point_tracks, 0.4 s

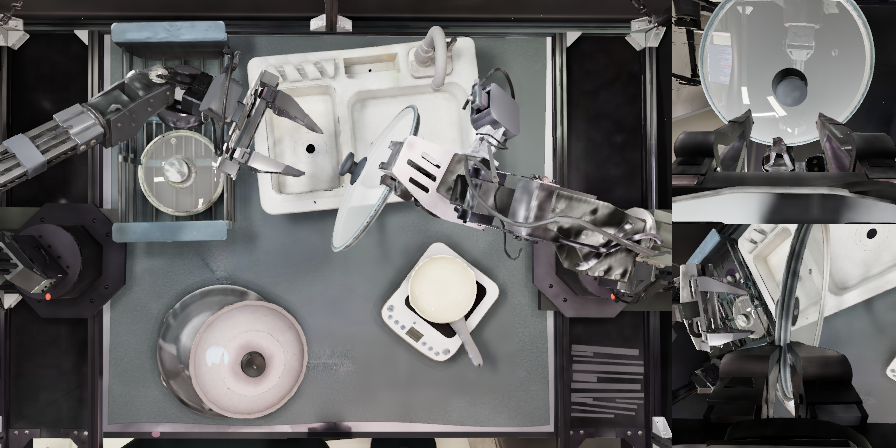R 65 -54 633, -47 -22 85, 76 38 52, 2. L -41 -101 700, 92 40 6, 39 -91 11, 55. Camera 959, 1 -2 -100
0: (454.5, 197.6, 0.530)
1: (383.0, 176.1, 0.627)
2: (395.6, 183.7, 0.638)
10: (223.8, 113.6, 0.693)
11: (316.8, 125.2, 0.704)
12: (295.0, 174.8, 0.696)

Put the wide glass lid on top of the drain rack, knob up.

0: (454.4, 200.1, 0.526)
1: (380.8, 180.2, 0.622)
2: (392.4, 187.0, 0.632)
10: (224.9, 114.1, 0.690)
11: (318.2, 125.9, 0.701)
12: (296.0, 176.0, 0.694)
